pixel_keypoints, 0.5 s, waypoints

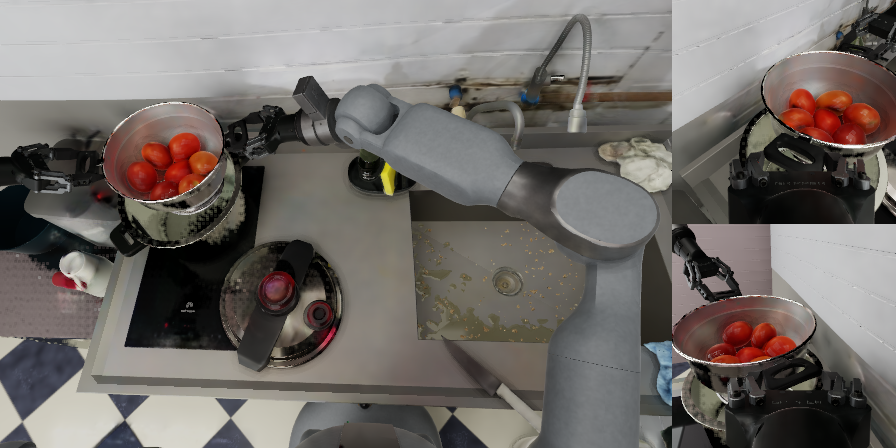R -204 -181 753, -86 -3 51, 27 -88 39, 69. L -479 -117 732, 60 -20 77, 66 66 -35, 69. Camera 899, -7 -42 -91

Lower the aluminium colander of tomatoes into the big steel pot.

R438366524389387531398360509 L185428533265431540254410521
